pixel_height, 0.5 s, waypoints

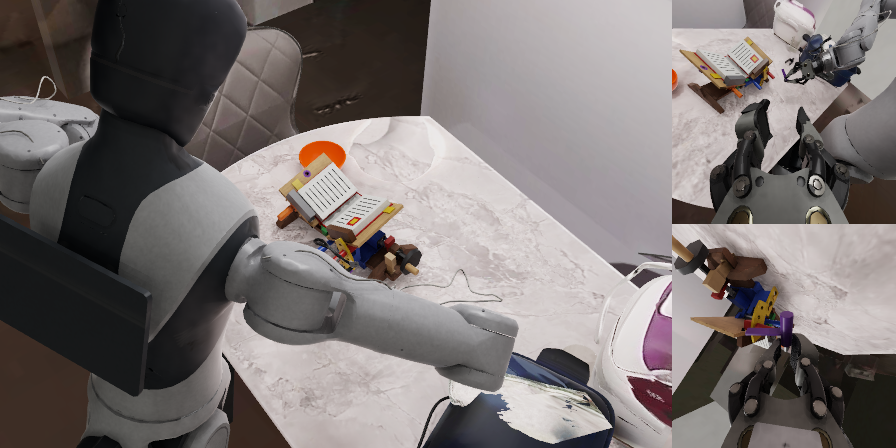R -19 1286 1081, 2 69 72, -79 46 -42, 14. L -276 1124 1197, 93 26 -25, -15 -35 -92, 33. Camera 1398, 0 72 69, 100 0 0

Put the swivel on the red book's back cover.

R317271132527471485486 L196189268501504495499
